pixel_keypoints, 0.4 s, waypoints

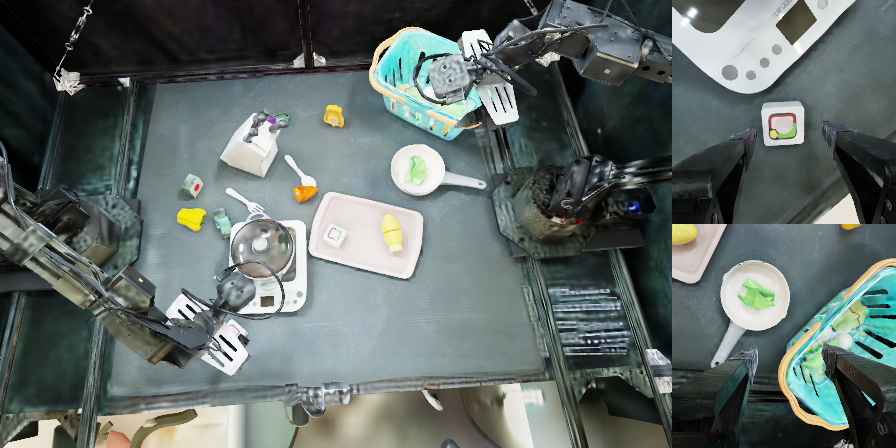R 205 -201 702, -30 20 93, -29 -95 12, 51. L -194 197 739, 17 19 97, 77 58 -25, 52. Camera 808, -1 -36 -93

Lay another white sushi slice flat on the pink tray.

R663271500624359500610299501 L367666551408675545383642542
